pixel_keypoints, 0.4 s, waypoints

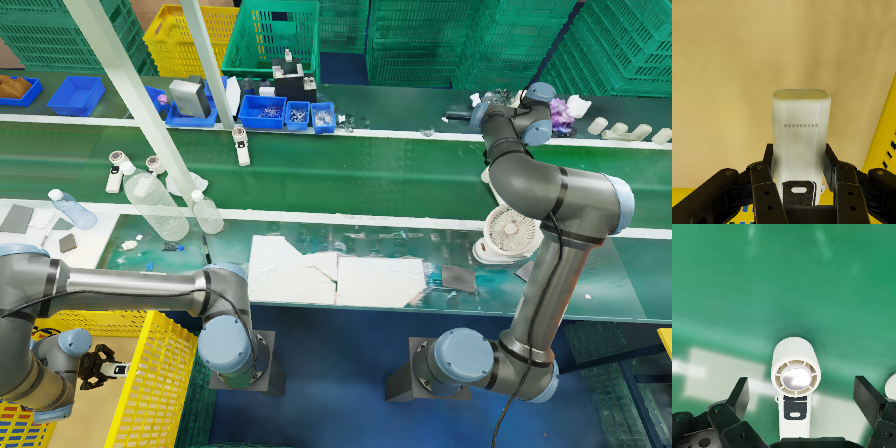R 608 -232 1255, -3 53 85, 97 -19 15, 87. L -758 501 1137, 28 51 81, 2 -85 52, 42. Camera 1023, 3 -52 -85

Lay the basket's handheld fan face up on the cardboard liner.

R674374500646412499673405501 L270710556299712542297723561
